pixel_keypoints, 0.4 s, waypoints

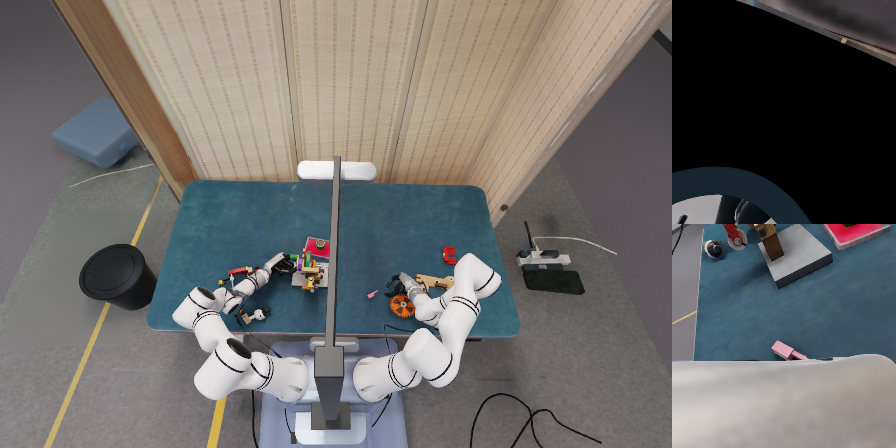R 196 254 1316, -87 17 45, 30 -56 78, 38, tips -26 92 125, -43 123 147, -35 73 84, -48 74 69, -61 80 56. L -141 167 1341, 97 -17 -19, 5 -61 79, 0, tips 22 96 104, 51 105 132, 44 73 82, 57 75 69, 70 80 55. Camera 1303, 1 -54 -84

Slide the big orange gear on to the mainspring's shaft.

R604604474575624493576608483t500501499i500500500 L436570500t500500500i500499500
